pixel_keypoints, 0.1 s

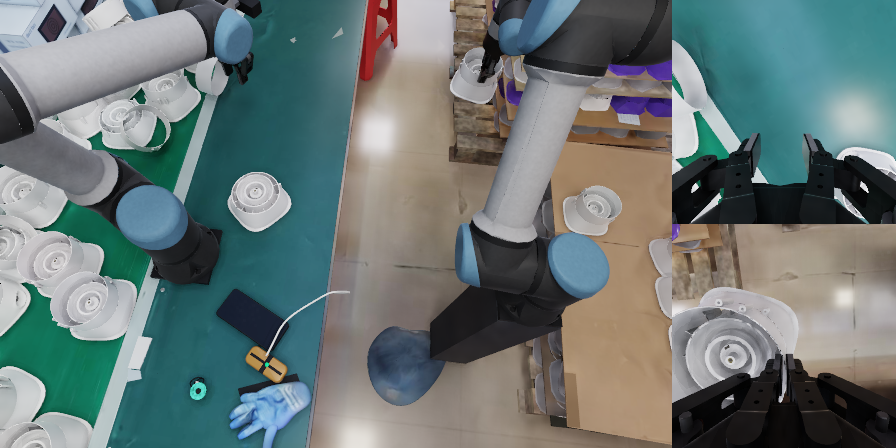R 437 -440 1195, 0 42 91, -20 89 -41, 3. L -237 -355 941, 0 42 91, 80 54 -25, 38. Camera 1205, 0 -42 -91

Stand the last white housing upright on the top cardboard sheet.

R690260537675303532673307535 L387209500408282501392267499
